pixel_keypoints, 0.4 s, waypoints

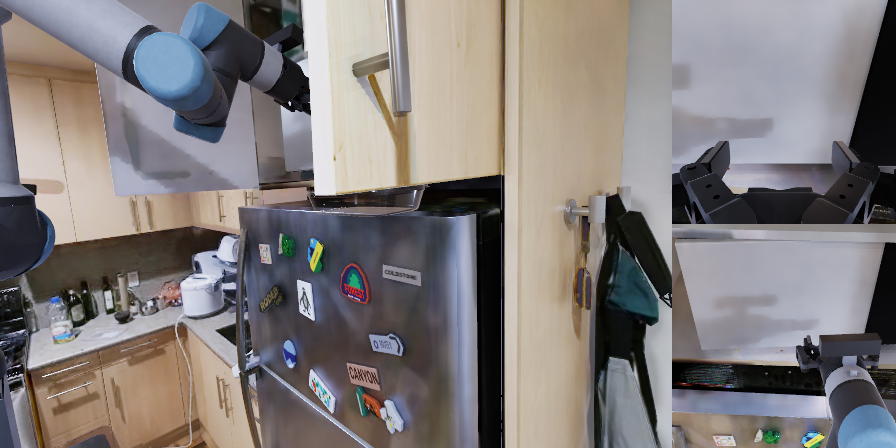R -13 -246 716, 67 17 72, 72 4 -69, 85. Camera -3, -6 -99 -13

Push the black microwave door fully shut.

done
